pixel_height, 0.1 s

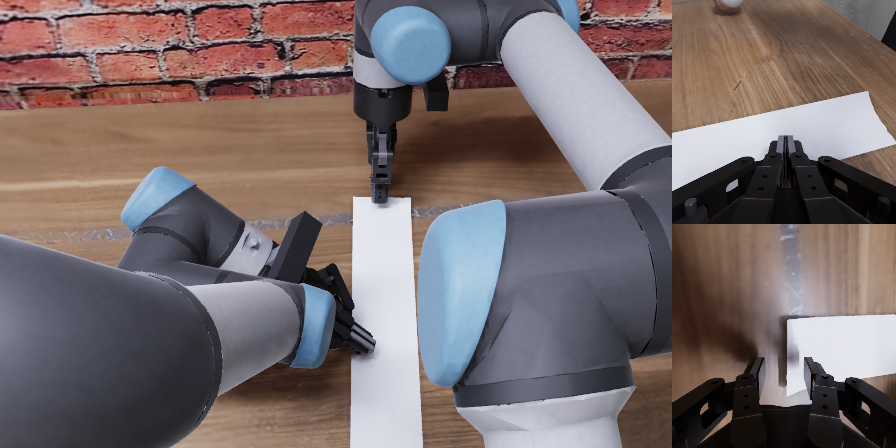R 59 764 707, 0 96 -27, -2 -27 -96, 36. L 26 767 460, 76 61 -22, -28 0 -96, 1. Camera 799, 0 77 64, 100 0 0

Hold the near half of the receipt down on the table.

R381182035501500500501 L358343028500500500499
